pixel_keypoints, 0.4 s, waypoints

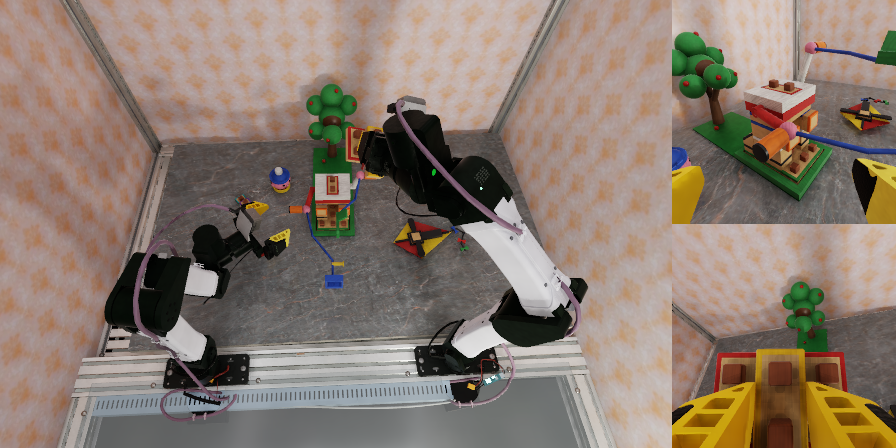R 76 -150 678, -29 -52 81, 93 6 37, 31. L -156 -8 945, 77 -53 35, 63 67 -39, 92. Camera 956, 0 -52 -85

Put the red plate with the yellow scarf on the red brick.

R513396696499385702507385678 L399533500453519498426473502
